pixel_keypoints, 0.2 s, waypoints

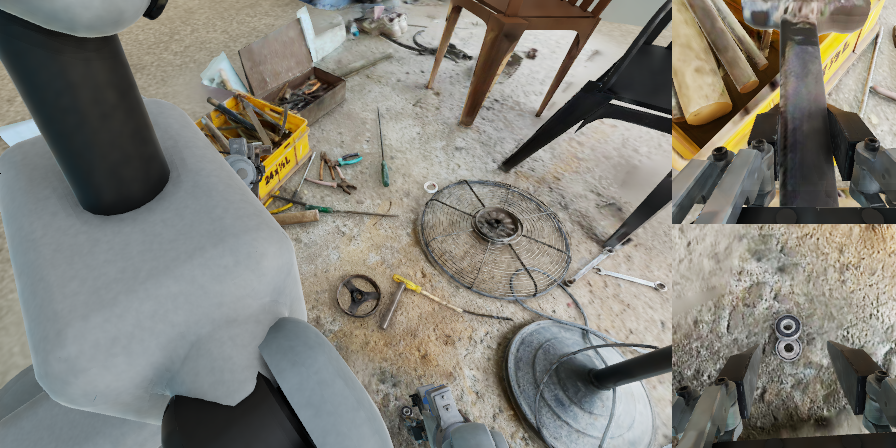R 195 455 767, -7 34 94, 96 -24 16, 49. L -272 -184 1083, -9 -20 98, 99 -11 7, 28. Camera 996, 0 -59 -81

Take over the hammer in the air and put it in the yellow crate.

R599811499566799497595784499 L401402514405403510400405509
